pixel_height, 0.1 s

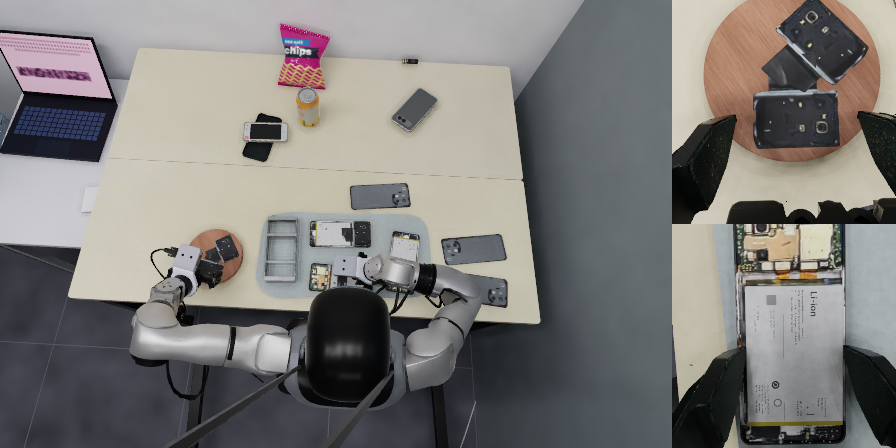R 47 990 217, -46 89 3, 9 1 100, 63. L -314 962 233, 16 82 56, 96 -1 -27, 81. Camera 1009, 1 94 34, 100 -1 0

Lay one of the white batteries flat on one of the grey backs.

R350277030500500500487 L215265051500510500501
